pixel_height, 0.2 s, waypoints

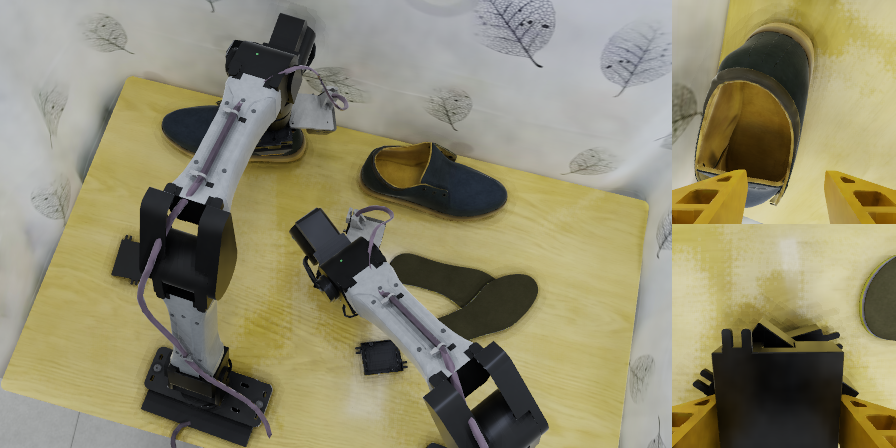R 28 999 208, 8 98 19, 96 -2 -28, 52. L -107 915 437, -13 98 16, 11 17 -98, 38. Camera 1051, 0 96 29, 100 0 0

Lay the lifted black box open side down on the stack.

R353279052500500500459 L267141097496501501499
